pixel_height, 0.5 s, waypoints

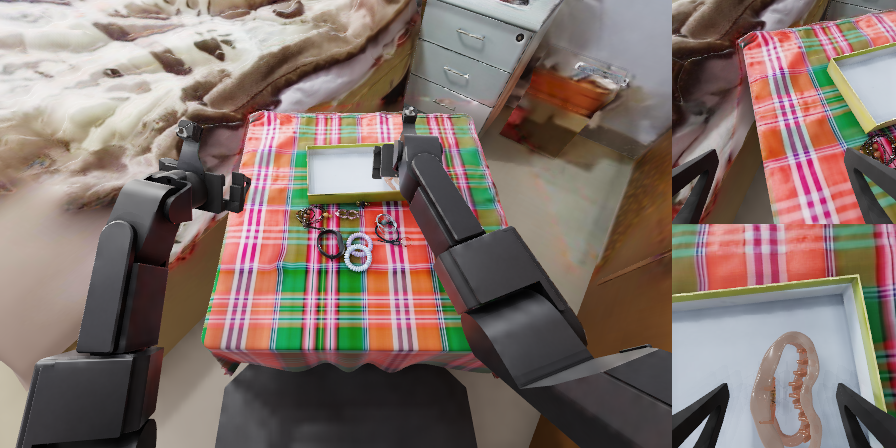R 143 526 453, 2 85 52, 100 1 -5, 83. L -215 443 359, 19 61 77, 97 0 -24, 99. Base. Camera 568, 0 86 50, 100 0 0

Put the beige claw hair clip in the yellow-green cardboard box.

R399171033499500500501 L222178125500500500499 B500500500
